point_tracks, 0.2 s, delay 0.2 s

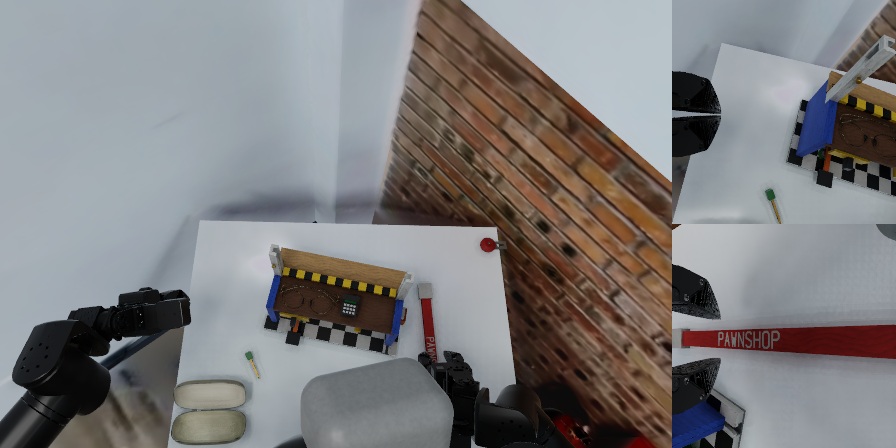R 236 308 1178, -3 -11 99, -100 3 -3, 39. L -314 163 1040, 30 1 95, 12 99 -4, 0. Camera 1248, 2 -41 -91
0: (448.8, 375.5, 1.058)
1: (448.4, 354.1, 1.178)
2: (423.4, 354.9, 1.177)
10: (147.4, 311.6, 0.925)
11: (185.9, 307.0, 1.039)
12: (184.8, 297.4, 1.040)

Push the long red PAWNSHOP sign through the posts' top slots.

0: (447.6, 375.1, 1.061)
1: (447.7, 353.8, 1.181)
2: (422.5, 354.5, 1.180)
10: (145.8, 311.3, 0.928)
11: (184.2, 306.8, 1.042)
12: (183.2, 297.2, 1.043)
